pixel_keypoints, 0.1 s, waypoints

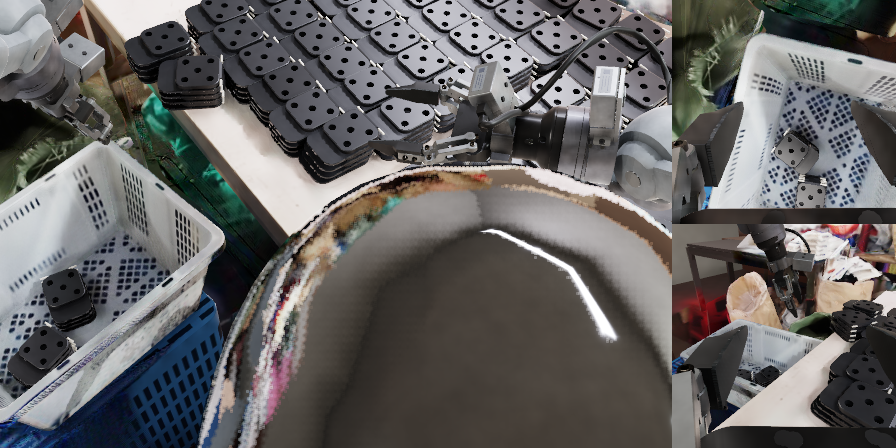R 51 -115 893, -96 -16 24, 27 -78 56, 78. L -335 -126 1089, 1 24 97, 87 47 -13, 71. Camera 827, 0 -58 -81

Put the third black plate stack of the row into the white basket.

R656364500535394500557295502 L223245482284336480236267488
